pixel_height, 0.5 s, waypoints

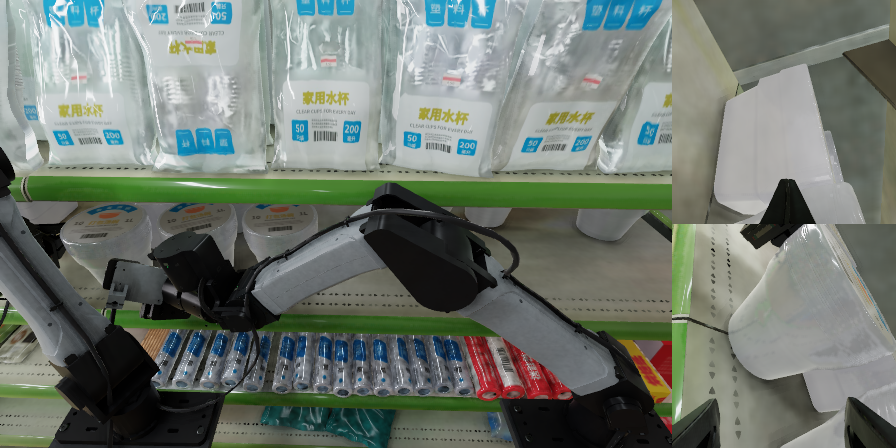R -314 420 449, -80 25 55, 19 -76 62, 62. L -517 407 575, 33 6 94, 28 -96 -3, 0. Camera 512, 0 57 82, 100 0 0

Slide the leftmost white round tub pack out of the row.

R150268093498509506501 L074223108501503502500
